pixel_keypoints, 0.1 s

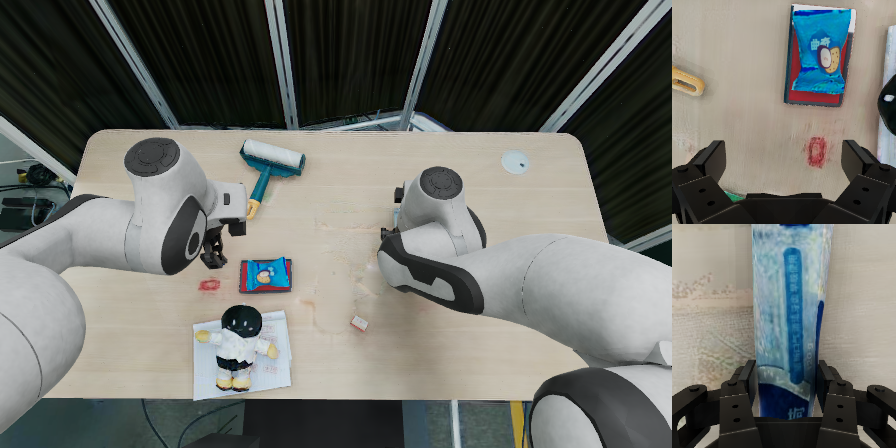R 165 54 915, -1 37 93, 100 6 -1, 41. L -239 35 788, -1 38 93, 11 92 -37, 82. Camera 905, 1 -37 -93

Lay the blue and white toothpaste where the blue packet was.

R582516476567542478576542479 L368494500387560502387495499
